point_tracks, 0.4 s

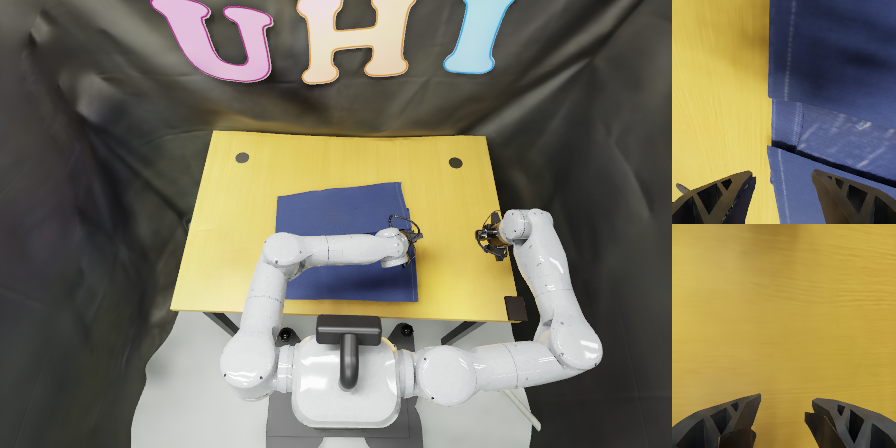R 488 59 1214, -6 23 97, 1 -97 23, 30. L 241 45 1310, 33 -9 94, -91 25 34, 31. Camera 1266, 1 -47 -88
0: (504.3, 234.7, 1.097)
1: (486.5, 249.7, 1.208)
2: (485.1, 234.6, 1.219)
10: (398.8, 241.3, 1.197)
11: (397.5, 238.6, 1.318)
12: (411.6, 235.0, 1.301)

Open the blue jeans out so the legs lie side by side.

0: (507.9, 235.9, 1.090)
1: (489.6, 251.0, 1.201)
2: (488.2, 235.3, 1.213)
10: (405.1, 247.9, 1.201)
11: (403.2, 244.1, 1.323)
12: (417.6, 241.6, 1.305)
